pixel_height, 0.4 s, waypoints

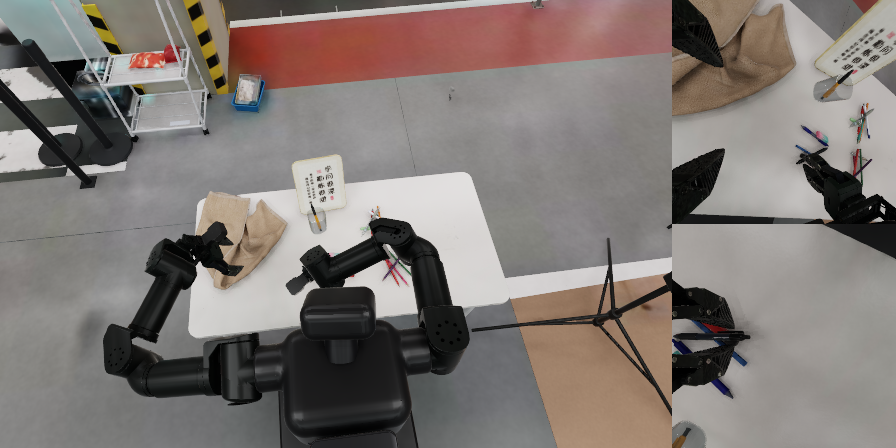R -81 1409 544, 1 97 22, -59 -17 79, 22. L -364 1269 566, 51 82 28, 47 0 -88, 95. Camera 1437, -2 88 48, 100 2 0

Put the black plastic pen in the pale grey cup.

R323277022500500500499 L241256169
